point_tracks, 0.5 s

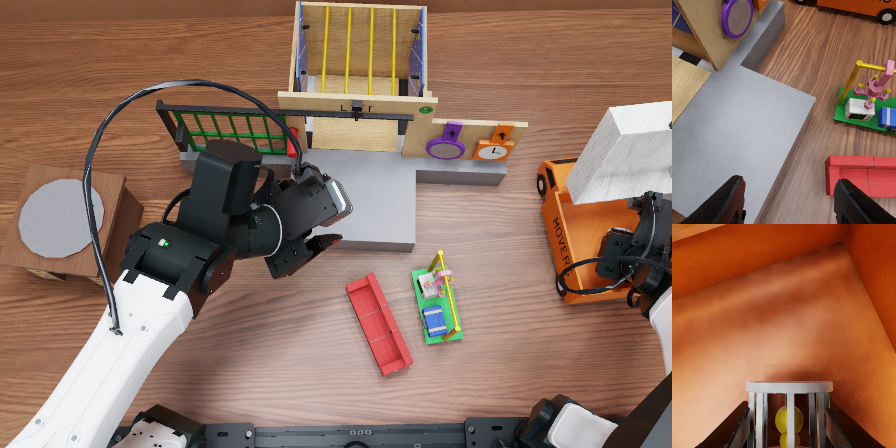R 431 32 872, 12 -24 96, 97 22 -7, 34. L -14 -1 724, 68 -9 73, 41 87 -27, 41. Camera 893, 0 -33 -94
0: (650.5, 270.2, 0.756)
1: (600.7, 241.1, 0.874)
2: (636.3, 249.0, 0.870)
10: (250.5, 232.8, 0.636)
11: (334.7, 244.5, 0.716)
12: (315.3, 202.5, 0.732)

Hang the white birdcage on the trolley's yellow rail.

0: (671.6, 262.5, 0.681)
1: (618.9, 231.8, 0.797)
2: (649.7, 241.1, 0.795)
10: (270.3, 194.8, 0.659)
11: (351.3, 221.5, 0.731)
12: (341.8, 178.1, 0.746)
